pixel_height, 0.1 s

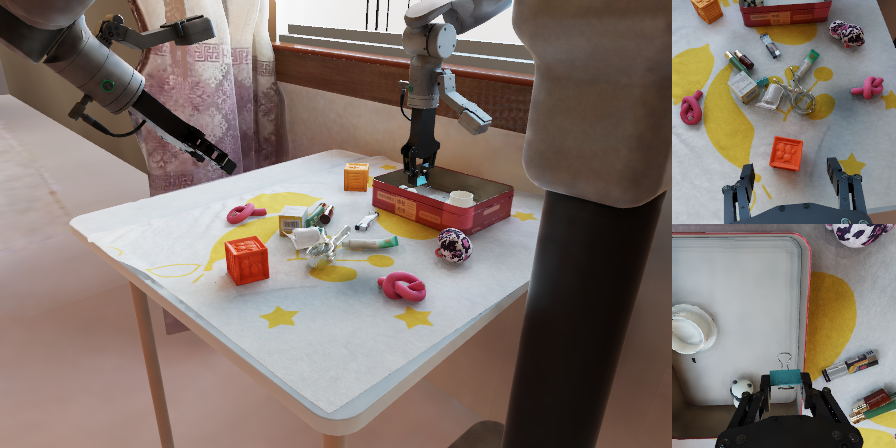R 163 297 923, -1 100 1, -73 0 -68, 30. L -171 185 654, 53 71 47, 66 -1 -75, 72. Camera 384, 0 40 92, 100 0 0

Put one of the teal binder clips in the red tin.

R424174088500501500490 L213160199
